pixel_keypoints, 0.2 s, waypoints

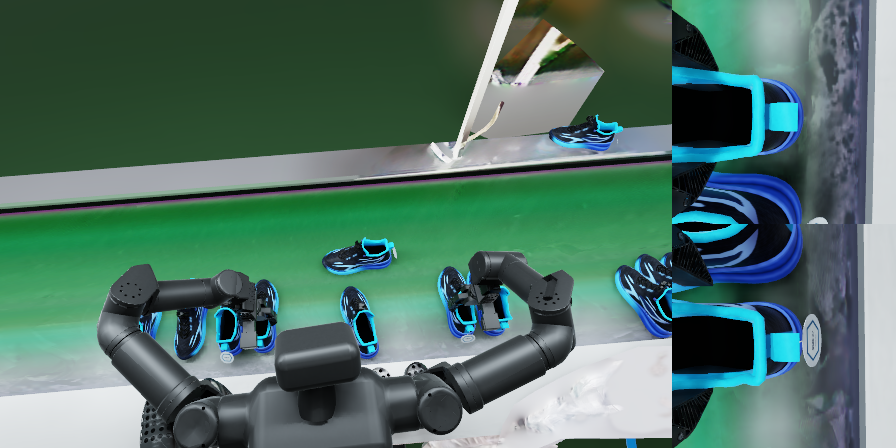R 431 286 1372, 2 50 86, -100 7 -1, 84. L -252 334 1361, 2 51 86, -100 9 -3, 72. Camera 1419, -3 -51 -86

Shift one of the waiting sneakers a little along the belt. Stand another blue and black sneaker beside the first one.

R636608501643625500610629501 L418632502410651501441646502
